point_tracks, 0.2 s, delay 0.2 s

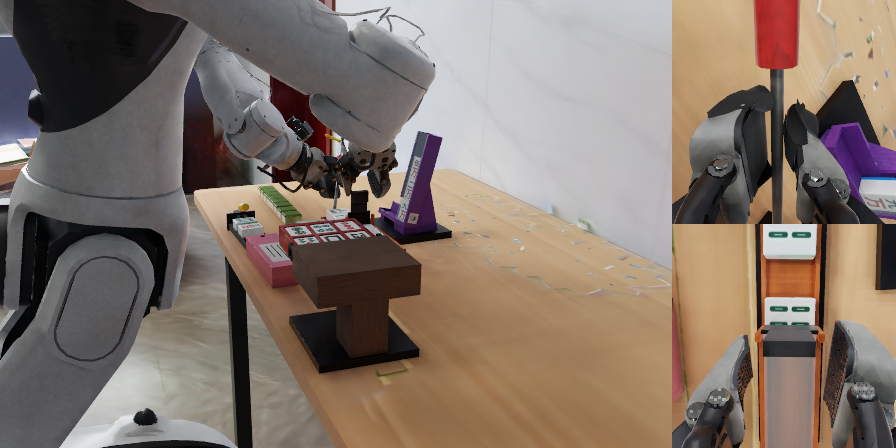R 42 -60 1205, -18 65 74, 94 -11 32, 44. L 8 -81 1448, 65 38 66, 73 -55 -41, 7. Camera 442, 0 -95 -31
0: (375.3, 138.2, 1.117)
1: (343.1, 191.1, 1.195)
2: (377.2, 187.8, 1.215)
10: (300.4, 160.3, 1.370)
11: (344.3, 181.6, 1.443)
12: (335.1, 188.9, 1.454)

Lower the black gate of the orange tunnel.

0: (375.2, 142.3, 1.119)
1: (342.9, 194.8, 1.197)
2: (377.1, 191.5, 1.218)
10: (301.2, 161.6, 1.366)
11: (344.3, 183.8, 1.440)
12: (337.3, 189.3, 1.448)
